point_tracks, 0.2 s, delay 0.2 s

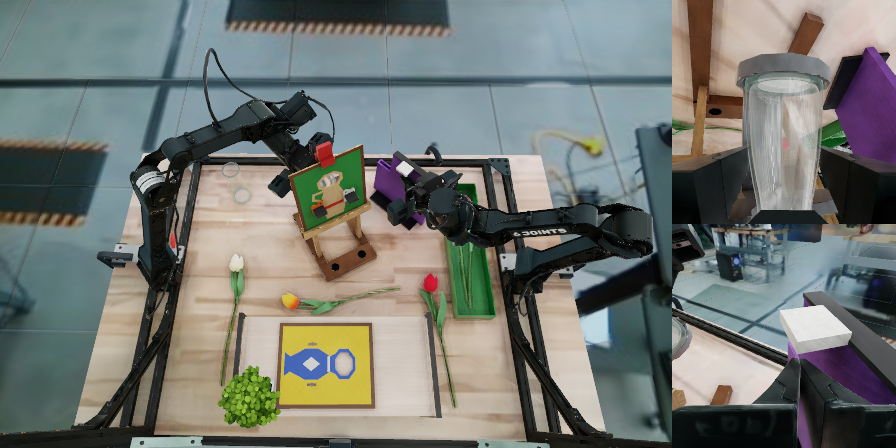R 166 -107 988, -50 -64 58, 86 -47 22, 0. L -42 -97 1004, 58 60 55, 65 -75 14, 52. Camera 1040, 0 -42 -91
0: (436.1, 210.9, 0.918)
1: (401.0, 182.0, 0.986)
2: (407.7, 178.4, 0.990)
10: (287.8, 150.7, 0.938)
11: (328.5, 174.1, 1.009)
12: (309.5, 195.5, 0.999)

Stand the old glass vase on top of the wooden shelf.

0: (435.8, 209.0, 0.920)
1: (400.7, 180.4, 0.988)
2: (407.4, 176.8, 0.992)
10: (286.5, 148.9, 0.937)
11: (325.2, 176.1, 1.003)
12: (312.0, 191.0, 0.995)
